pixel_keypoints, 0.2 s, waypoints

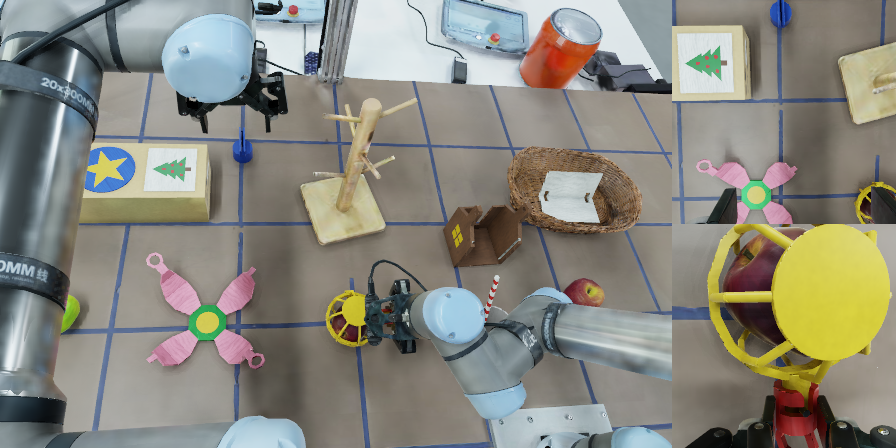R 113 184 959, -17 19 97, -7 -98 18, 31. L -149 -144 724, -10 45 89, 99 -4 13, 88. Camera 954, 14 -50 -86

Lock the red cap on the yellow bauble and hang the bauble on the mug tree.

R573606512557643499556628499 L394271500
